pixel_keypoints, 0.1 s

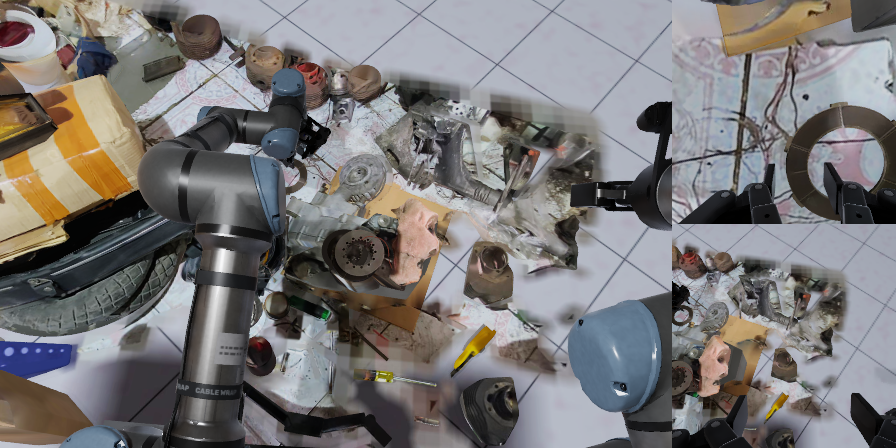R 361 -31 700, 5 0 100, 100 6 -5, 87. L -109 -178 1475, -1 43 90, -57 74 -36, 45. Camera 1280, 1 -43 -90

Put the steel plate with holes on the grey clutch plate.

L458359490454409492466388490
